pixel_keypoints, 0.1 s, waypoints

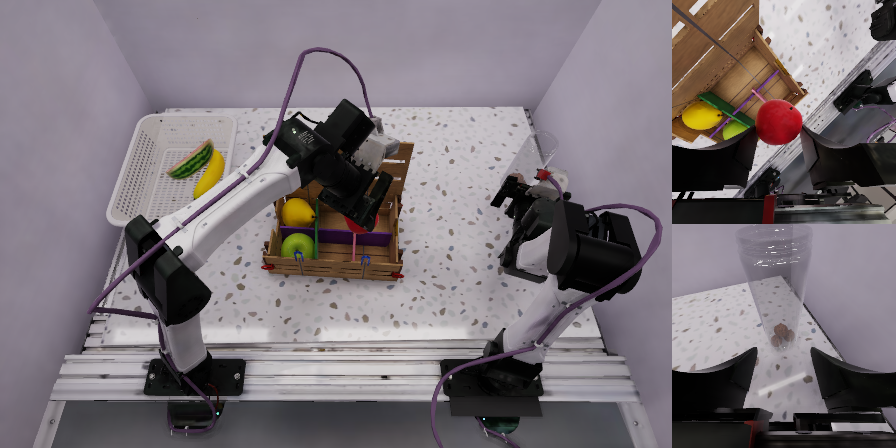R 459 -79 942, 33 -75 58, 94 30 -15, 86. L 43 -18 742, 48 27 83, 69 47 -55, 64. Camera 850, 0 -50 -87

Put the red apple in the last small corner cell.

R683507499662443500710462499 L508468554550508550527486537
